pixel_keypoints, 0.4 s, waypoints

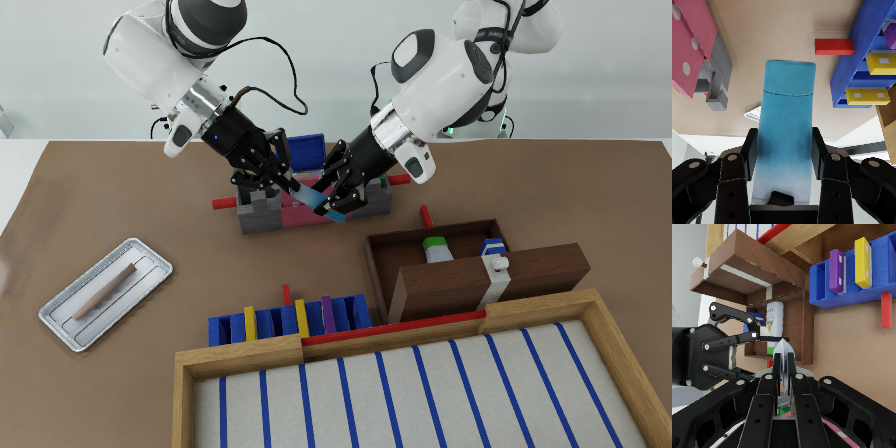R -76 -64 794, 71 62 33, -69 54 47, 9. L -30 -43 828, -67 54 51, 17 79 -59, 45. Camera 860, 0 -60 -80

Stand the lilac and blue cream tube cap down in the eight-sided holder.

R401372499459438502452448496 L531402500484474512481454487
